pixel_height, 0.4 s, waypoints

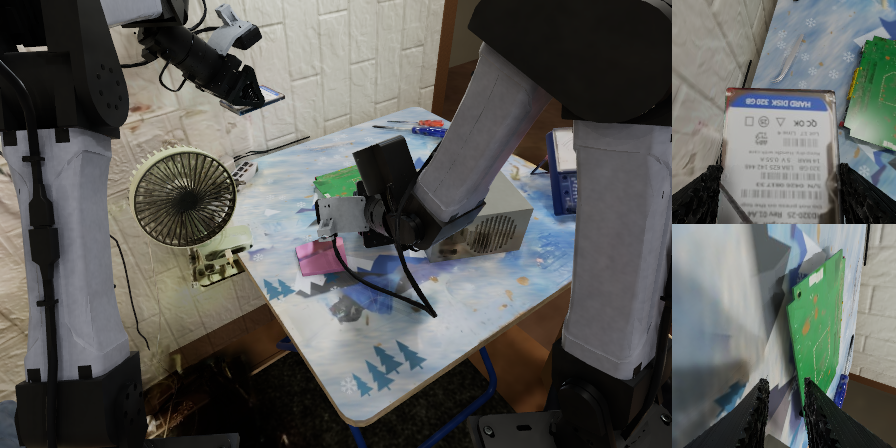R 38 427 545, -18 55 82, -10 -84 54, 24. L -169 283 694, 47 73 49, 71 0 -70, 67. Camera 461, -2 64 76, 100 4 0

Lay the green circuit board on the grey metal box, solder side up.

R367204030512499500499 L247096179500500500489
